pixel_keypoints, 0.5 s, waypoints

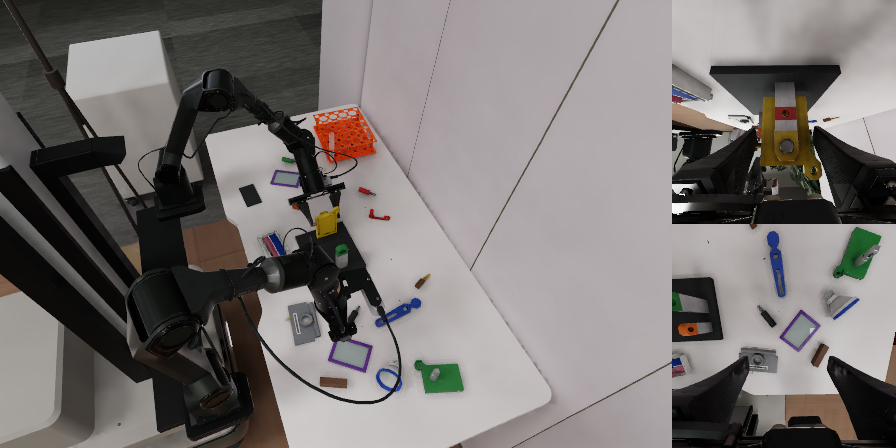R 3 198 878, 16 57 81, 35 73 -59, 99. L -33 -16 1136, 30 95 7, 92 -30 24, 71. Camera 959, 0 -63 -78

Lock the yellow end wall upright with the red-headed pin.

R491600500 L474421500502475501469491500
